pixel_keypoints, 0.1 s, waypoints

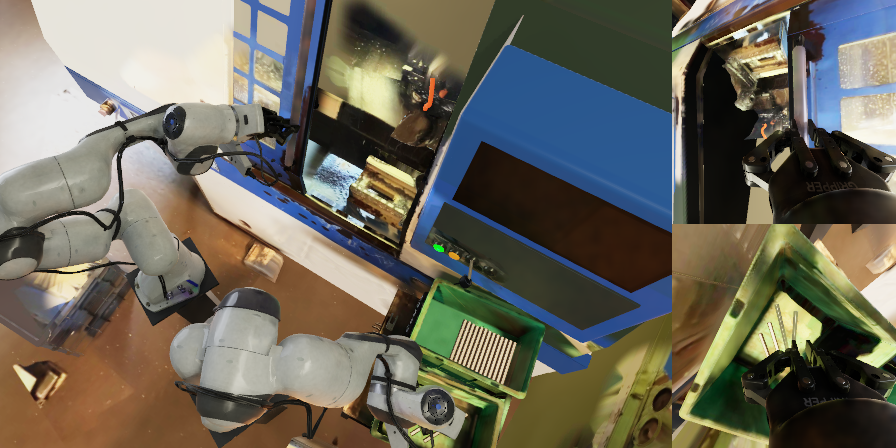R 213 488 1211, 4 38 92, -25 -89 38, 20. L -115 -256 1182, 64 -14 76, -61 -69 39, 24. Camera 1417, 0 -41 -91

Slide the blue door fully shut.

R584767459582786460576756464 L440371485473369482477377490
